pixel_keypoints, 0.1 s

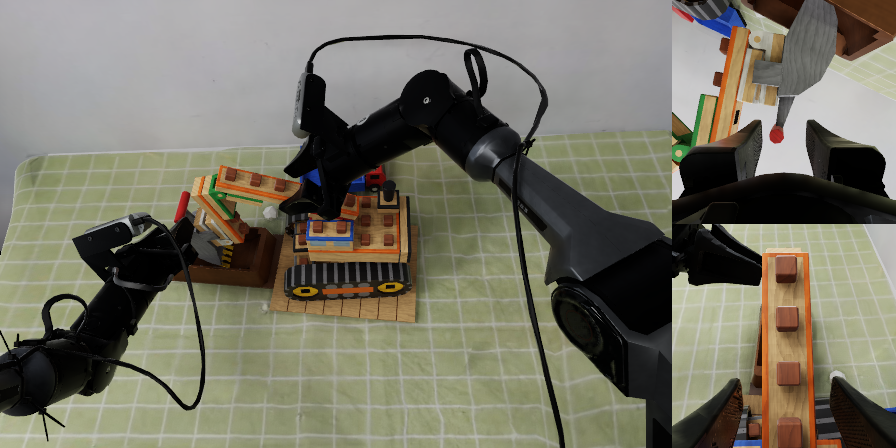R -57 -47 642, -73 34 59, 4 -84 54, 54. L -225 9 680, 21 -62 76, -87 23 43, 35. Camera 711, -5 -54 -84

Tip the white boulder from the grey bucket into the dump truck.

R519391509448480512453416506 L296591506326505504357491501
